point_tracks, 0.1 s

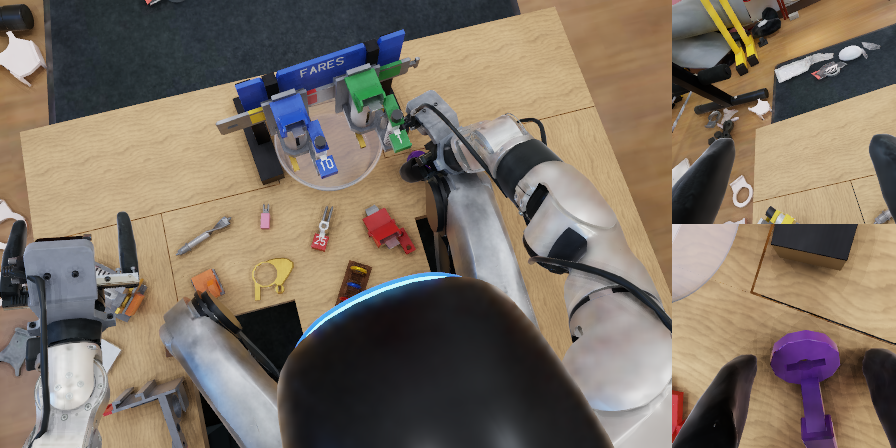R 135 -92 796, -31 2 95, 82 -50 27, 59. L -272 5 530, -25 -84 48, 92 -5 40, 83. Camera 942, 0 -22 -97
0: (465.3, 152.7, 0.681)
1: (403.1, 176.4, 0.785)
2: (442.5, 152.5, 0.806)
10: (73.3, 339.4, 0.472)
11: (126.4, 226.6, 0.550)
12: (13.9, 231.8, 0.509)

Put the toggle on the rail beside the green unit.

0: (464.7, 153.5, 0.682)
1: (403.2, 178.2, 0.785)
2: (442.1, 154.0, 0.807)
10: (63.4, 337.5, 0.465)
11: (115.4, 222.1, 0.543)
12: (-1.8, 228.9, 0.498)
